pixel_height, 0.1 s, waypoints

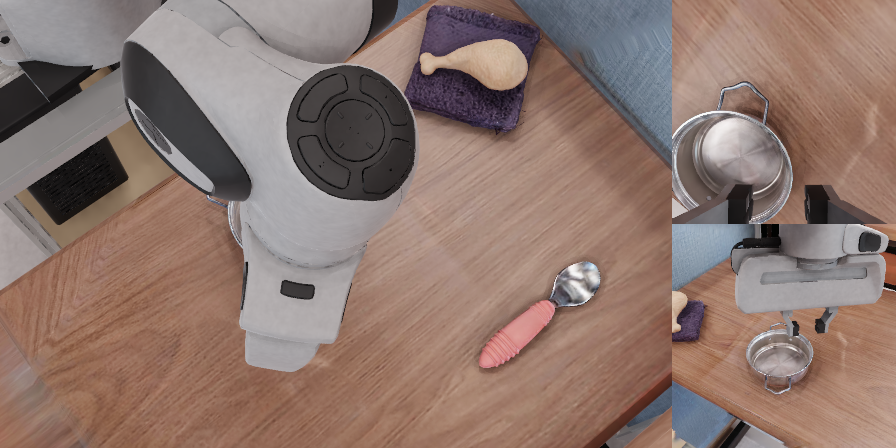R -41 715 231, -17 98 10, -14 8 -99, 30. Camera 780, 0 94 33, 100 0 0

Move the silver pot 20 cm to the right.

R285257061500498499501
